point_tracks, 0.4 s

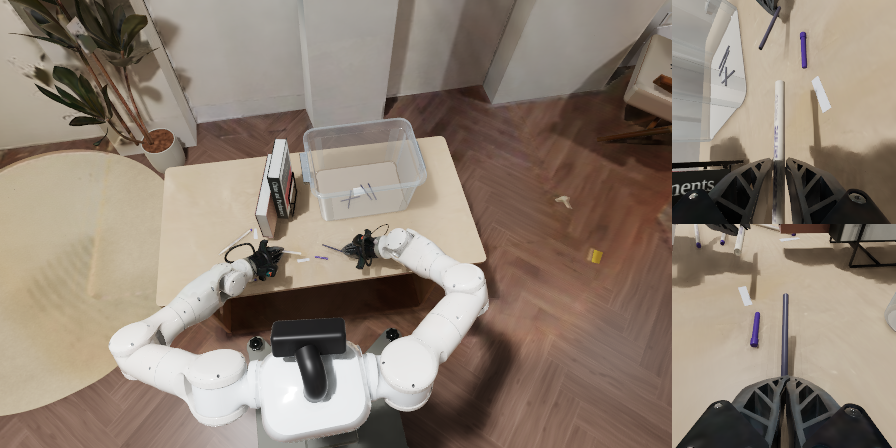R 29 99 1456, -74 13 66, 24 -87 43, 4. L -199 98 1421, 53 -26 81, -11 92 37, 9. Camera 1360, 0 -47 -88
0: (370.5, 248.4, 1.377)
1: (343.2, 254.2, 1.451)
2: (344.7, 248.3, 1.461)
10: (256.4, 263.3, 1.324)
11: (279.6, 255.3, 1.426)
12: (280.0, 248.0, 1.416)

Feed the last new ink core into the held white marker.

0: (356.1, 258.0, 1.377)
1: (326.5, 262.9, 1.436)
2: (327.5, 257.8, 1.445)
10: (256.3, 263.3, 1.325)
11: (279.6, 254.2, 1.425)
12: (279.9, 249.2, 1.417)
